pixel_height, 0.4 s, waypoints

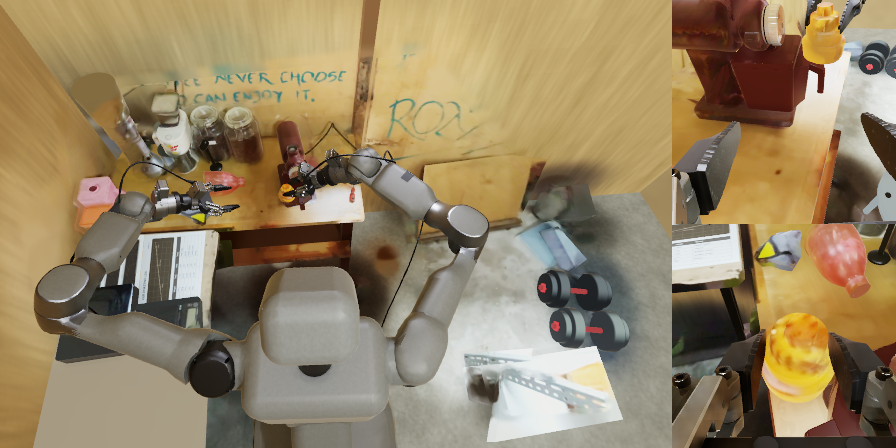R -154 1049 739, -82 57 9, 11 -1 99, 42. L -324 1045 705, 80 43 41, 44 2 -90, 75. Camera 1235, 1 87 50, 100 -1 0

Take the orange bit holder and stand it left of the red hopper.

R269194174500488500458 L237199172498513502500
